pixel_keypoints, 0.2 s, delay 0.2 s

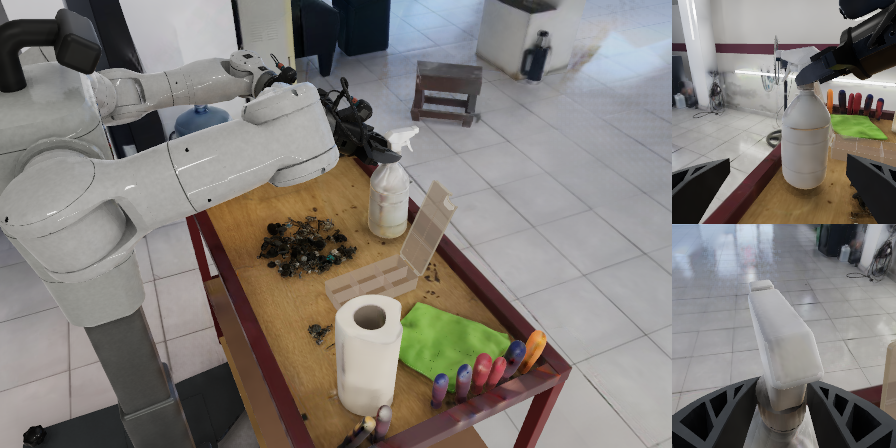R 116 -141 1092, 87 22 44, 22 63 -74, 29. L -30 -240 1229, 76 52 -39, -64 50 -58, 89. Camera 810, 0 -76 -65

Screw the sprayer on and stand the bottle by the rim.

R506375503554395493557402513 L450313500471360498503331502
